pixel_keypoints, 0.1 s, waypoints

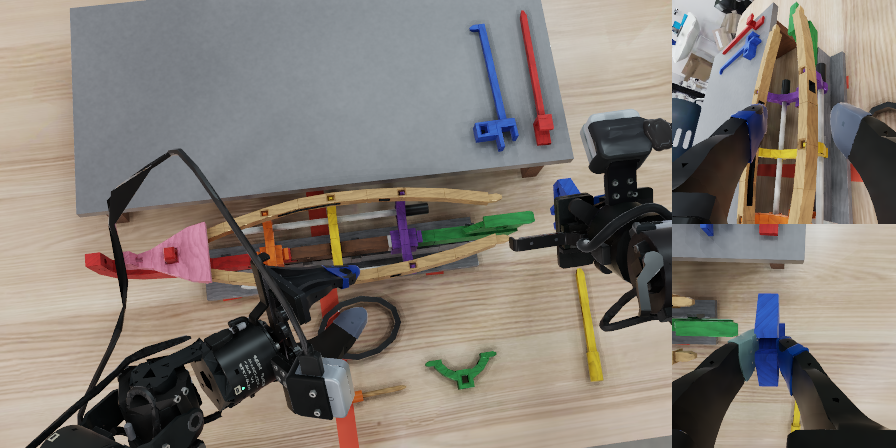R 223 -14 733, -7 -22 97, 99 -13 4, 13. L 18 63 704, 79 -41 45, 15 84 51, 41. Camera 824, 0 -26 -97

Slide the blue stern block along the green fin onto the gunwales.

R774527518714479515735475514 L415696507529641512520556508
